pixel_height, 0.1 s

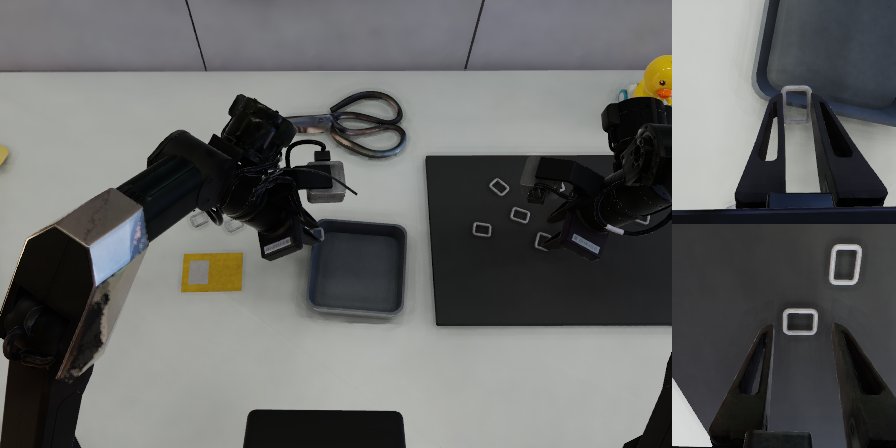R 280 808 369, -32 94 11, 36 1 93, 36. L -34 798 364, 53 85 5, 12 -1 -99, 18. Camera 855, 0 91 42, 100 0 0

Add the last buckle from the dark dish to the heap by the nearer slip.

R553231047500500500501 L255225055501477500482
